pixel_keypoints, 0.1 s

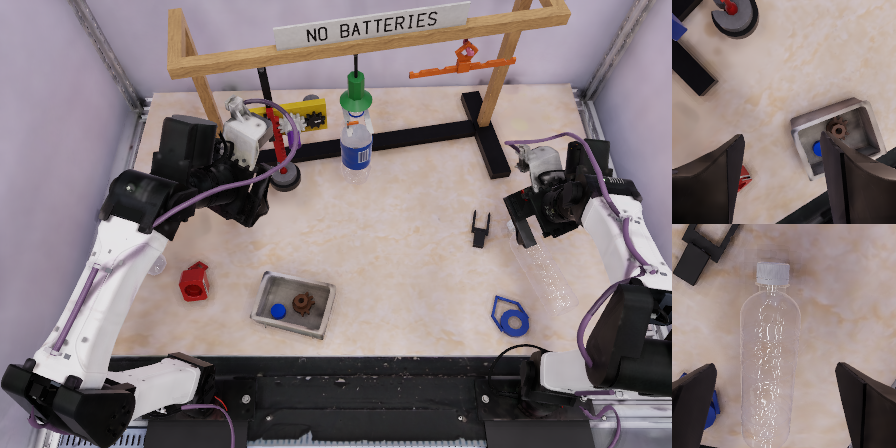R 397 7 947, -4 6 100, 92 -39 6, 87. L -141 -44 811, 42 -17 89, 83 48 -30, 55. Camera 960, -4 -49 -87

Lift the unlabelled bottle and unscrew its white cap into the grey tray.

R739501500678523496730495502 L368475500432475501399446499
